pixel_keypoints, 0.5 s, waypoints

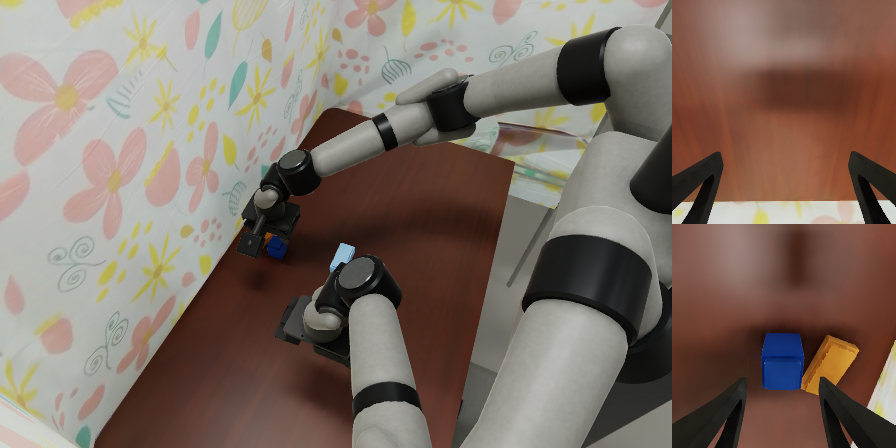R -129 26 1058, 0 59 81, -94 -28 21, 51. L -18 200 795, 1 60 80, 91 32 -25, 89. Camera 930, 0 -59 -81

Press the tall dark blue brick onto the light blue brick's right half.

R436481523454539522428524521
